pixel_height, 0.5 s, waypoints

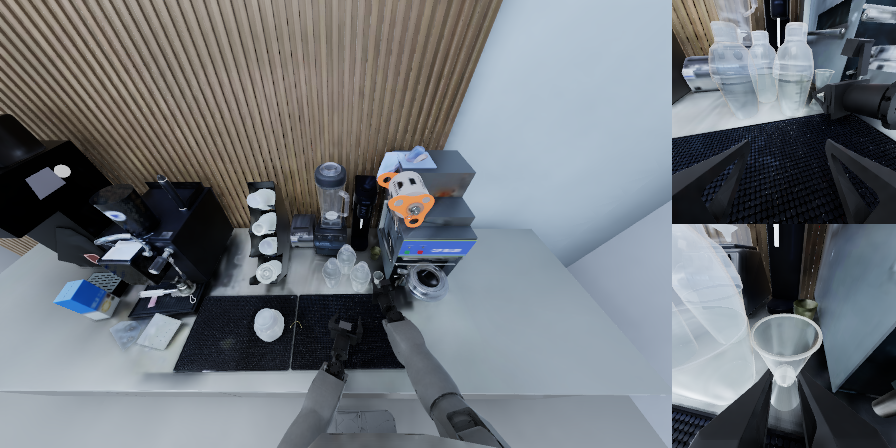R 193 909 470, -18 27 95, 98 0 19, 28. L 50 892 307, 27 18 95, 96 0 -28, 89. Base. Camera 957, 0 73 69, 100 0 0

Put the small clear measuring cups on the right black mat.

R379290067499500500494 L348317063500500500499 B500500500
